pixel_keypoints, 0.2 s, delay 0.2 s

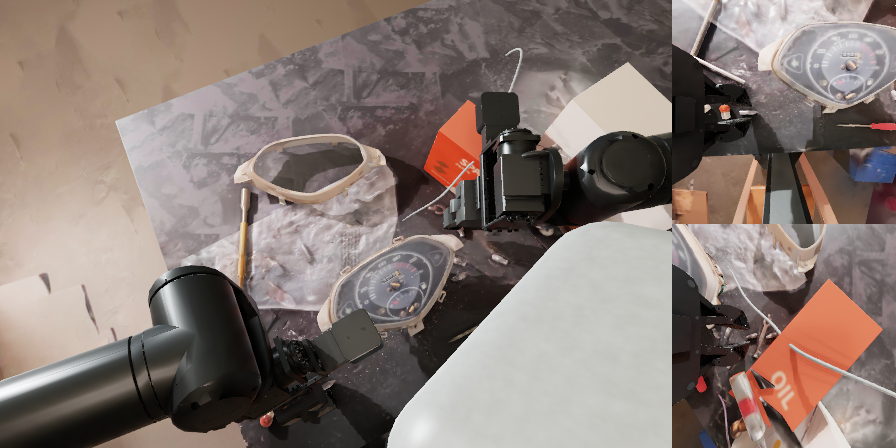R 207 2 774, 4 20 98, 100 1 -4, 22. L -19 242 715, 25 33 91, 45 79 -42, 19. Camera 772, 0 -32 -95

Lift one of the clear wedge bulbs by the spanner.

R646476509615502507638503508 L461738500494763499482722501
